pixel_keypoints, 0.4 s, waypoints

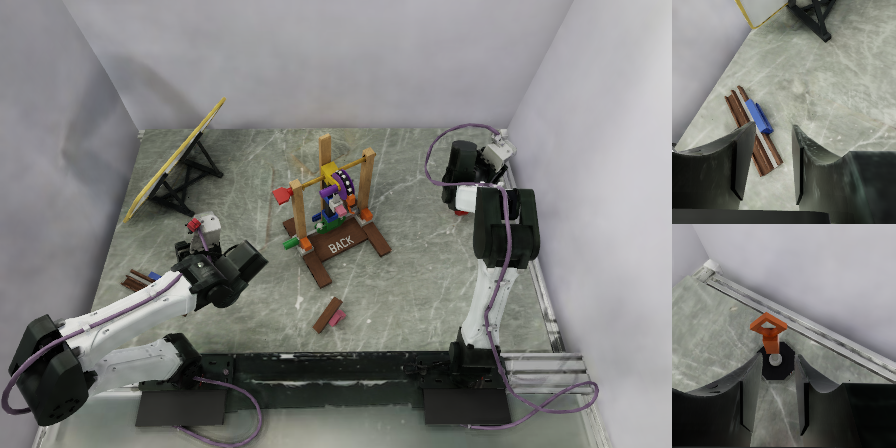R 427 -132 1102, 82 -30 49, 53 73 -43, 31. L -321 76 894, -61 -44 66, 79 -26 55, 35. Camera 963, 1 -51 -86

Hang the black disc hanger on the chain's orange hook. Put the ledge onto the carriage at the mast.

R631441516653416514664432518 L361611521344568514321593513
